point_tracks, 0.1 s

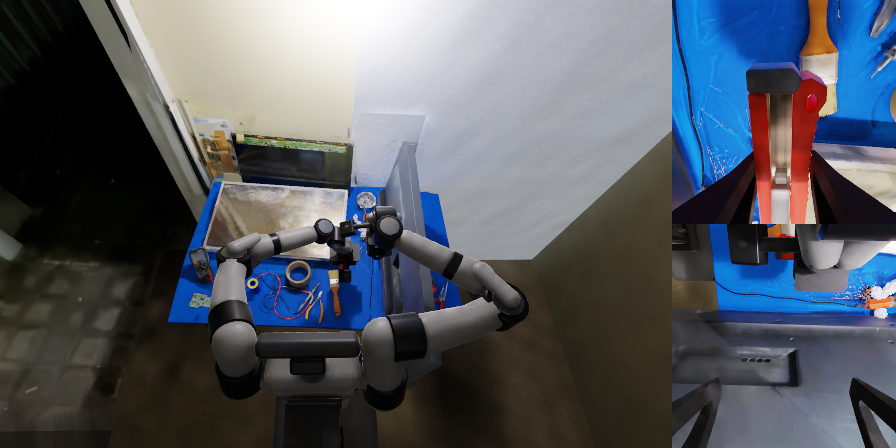R 118 59 1041, -1 53 85, -2 -85 53, 89. L 29 141 1258, 0 51 86, -100 0 0, 34. Camera 1247, 0 -53 -85
0: (380.3, 222.6, 0.939)
1: (377.2, 260.4, 1.012)
2: (374.2, 228.1, 1.069)
10: (344.8, 247.8, 1.155)
11: (336.5, 262.9, 1.258)
12: (351.5, 263.0, 1.258)

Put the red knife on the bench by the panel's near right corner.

10: (350.3, 252.2, 1.158)
11: (346.6, 267.5, 1.260)
12: (352.1, 267.4, 1.260)
